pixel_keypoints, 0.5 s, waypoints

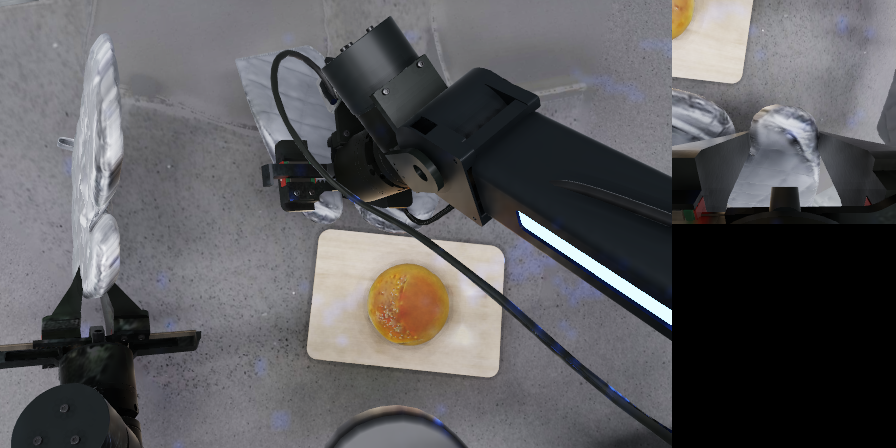R -19 -32 593, -48 15 86, -87 5 -49, 58. L -223 45 553, -29 -77 57, 90 0 45, 11. Camera 723, 0 -18 -98

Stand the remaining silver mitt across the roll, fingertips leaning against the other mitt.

R630391421554476409506423428 L265756500269573496245575504
